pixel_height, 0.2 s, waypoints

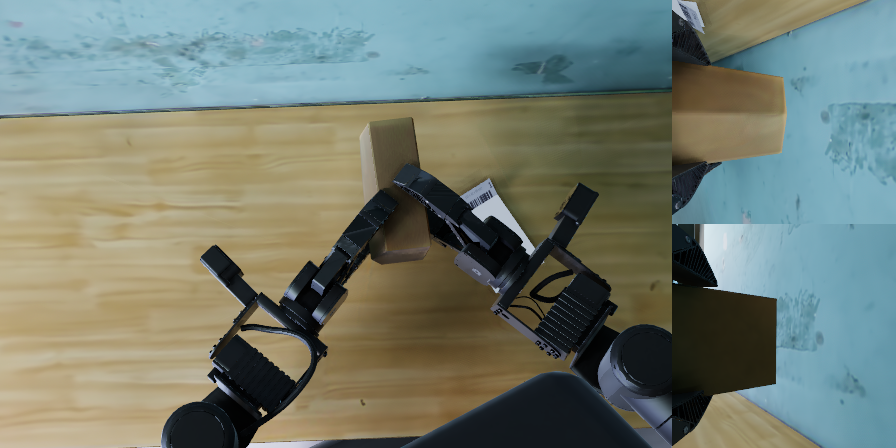R 67 929 257, -78 0 62, 0 100 0, 86. L 60 929 231, 62 0 78, 0 -100 0, 83. Camera 1073, 0 98 22, 100 0 0

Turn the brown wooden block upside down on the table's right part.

R394182144500500500474 L388205144500500500477
